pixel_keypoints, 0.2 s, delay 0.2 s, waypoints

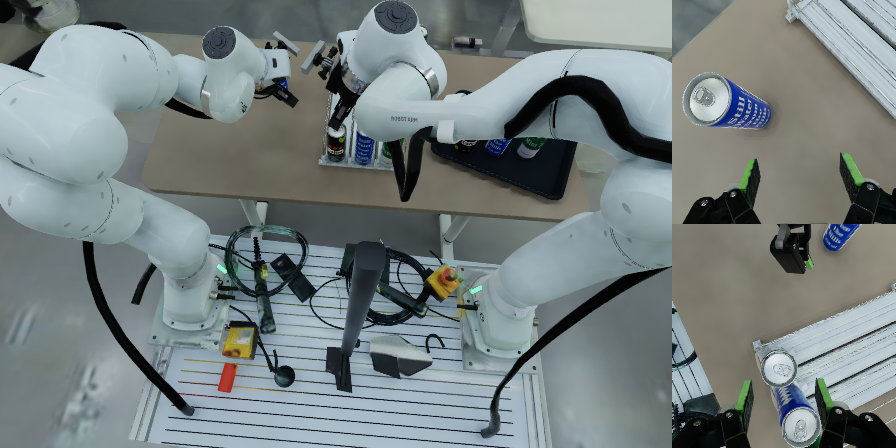R 11 -266 925, -24 19 95, 45 -85 28, 62. L -156 -366 1073, 20 -4 98, 77 62 -13, 84. Camera 907, 1 -43 -90

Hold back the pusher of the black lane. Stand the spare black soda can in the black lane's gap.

R520300499508360506502317493 L429286500458322501432292499
